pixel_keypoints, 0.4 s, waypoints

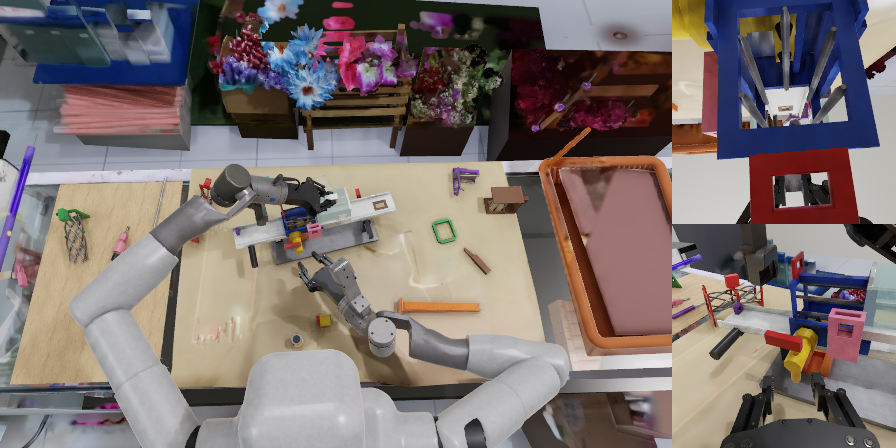R -65 90 1073, -64 -59 49, 76 -56 32, 36. L -13 -59 1058, 77 6 63, -24 -89 38, 14. Camera 1125, -1 -40 -92

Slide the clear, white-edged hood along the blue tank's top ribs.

R505606500463567499483545501 L450456500492459497493469502
